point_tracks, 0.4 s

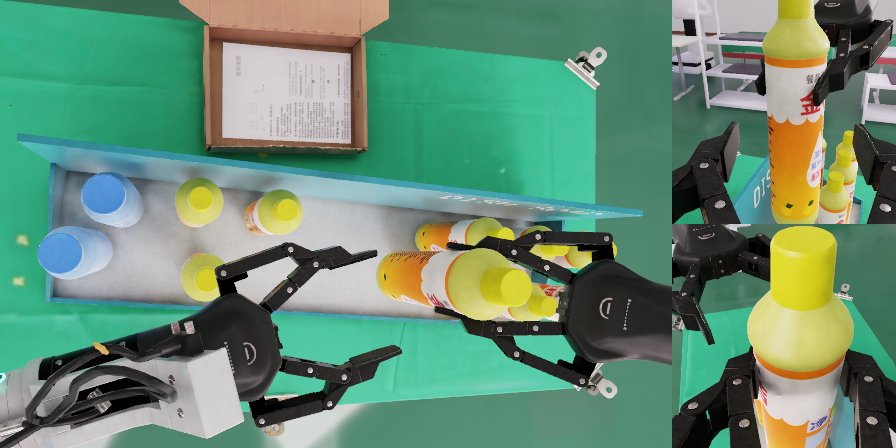R 95 45 468, -97 -20 9, 21 -97 10, 47. L 36 63 464, 93 -24 26, 24 97 4, 75. Camera 889, 26 -3 -96
0: (604.7, 311.7, 0.457)
1: (445.9, 320.8, 0.465)
2: (461.7, 239.2, 0.471)
10: (234.1, 347.6, 0.433)
11: (394.6, 359.8, 0.466)
12: (366.4, 245.5, 0.462)

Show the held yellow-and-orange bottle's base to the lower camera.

0: (605.5, 311.0, 0.456)
1: (448.3, 310.5, 0.465)
2: (460.6, 247.5, 0.470)
10: (254.6, 334.2, 0.458)
11: (405.5, 346.8, 0.491)
12: (378.6, 237.7, 0.487)
